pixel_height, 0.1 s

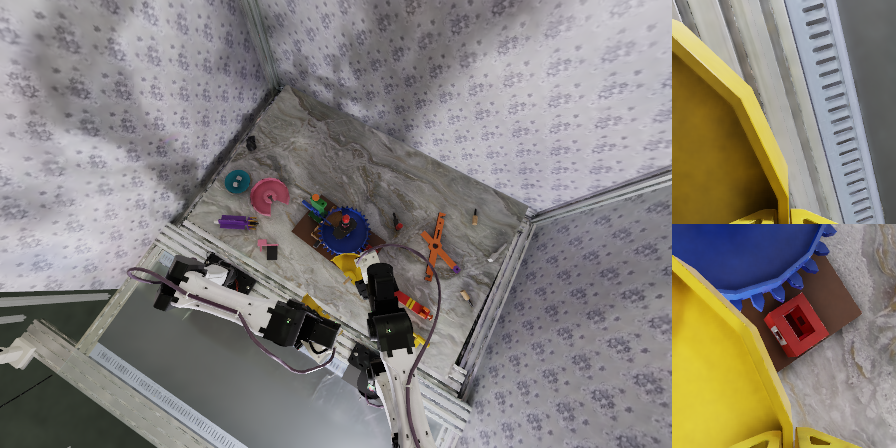R 107 761 36, -1 85 53, 93 -19 31, 3. L -86 784 -132, 2 96 -29, -70 -20 -69, 3. Camera 942, 0 97 23, 100 0 0

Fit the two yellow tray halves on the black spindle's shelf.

R376264198510506497497 L300333161496503507497
